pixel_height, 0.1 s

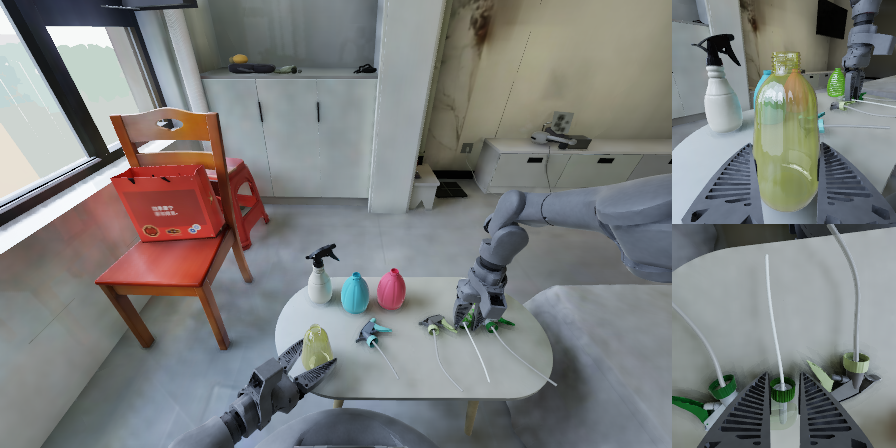R 376 711 474, -1 100 -3, -99 -1 13, 38. L -48 688 381, 62 26 74, 76 0 -65, 85. Base. Camera 735, 0 59 81, 100 1 0

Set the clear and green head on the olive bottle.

R465325024500500500501 L319352047500500500460
